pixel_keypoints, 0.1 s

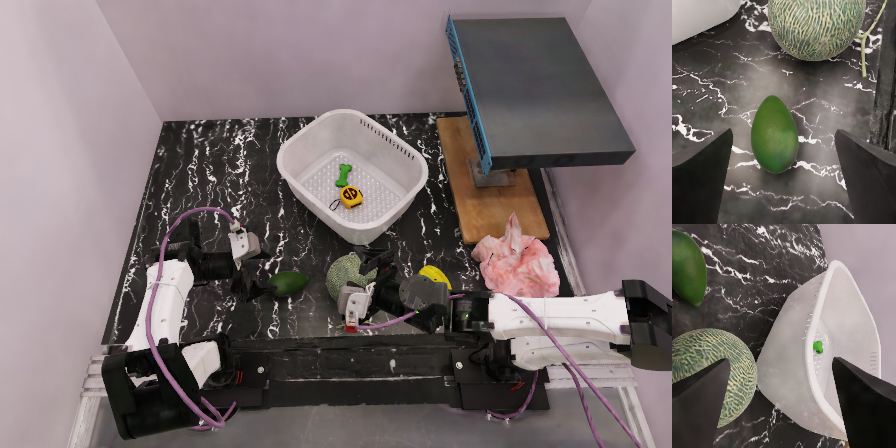R 34 91 812, -80 -33 50, 17 -93 -34, 76. L -147 100 891, 89 -3 45, 28 82 -50, 76. Camera 957, -2 -50 -87

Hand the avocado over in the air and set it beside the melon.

done
